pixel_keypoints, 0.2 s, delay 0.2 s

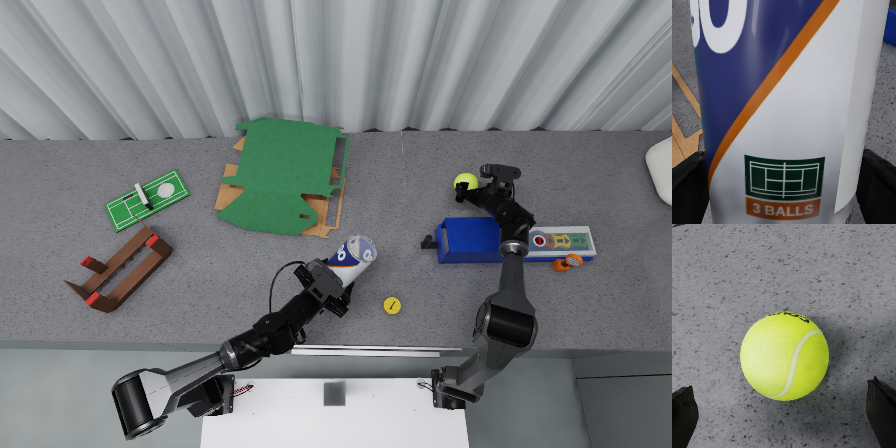R 380 -93 1089, -8 -33 94, 98 14 13, 92. L 2 119 933, 50 -40 77, 73 68 -11, 74. Camera 1056, 0 -38 -92

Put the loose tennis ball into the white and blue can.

R652461535617440532651448531 L473618500509587503492564498
